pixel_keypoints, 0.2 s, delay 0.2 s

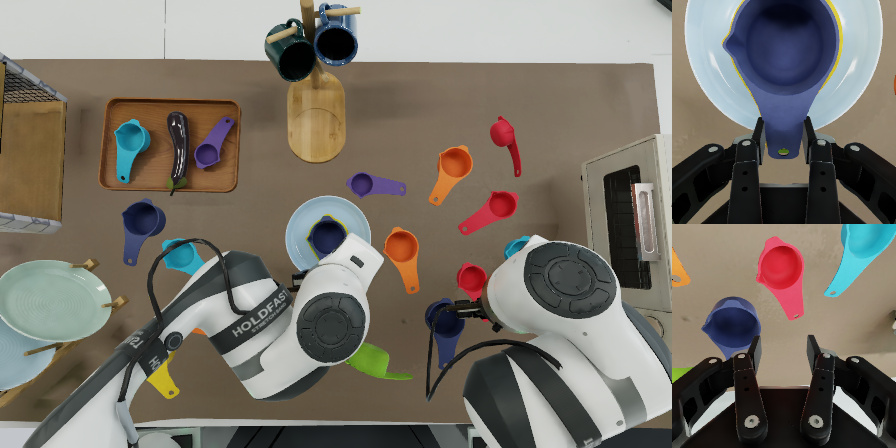R 278 154 614, 21 31 93, 98 -14 -18, 50. L -10 94 680, -1 -2 100, 100 -9 1, 34. Camera 753, 0 -11 -99

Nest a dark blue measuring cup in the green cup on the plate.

R664621483625626489664620493 L496587492514566493477571493
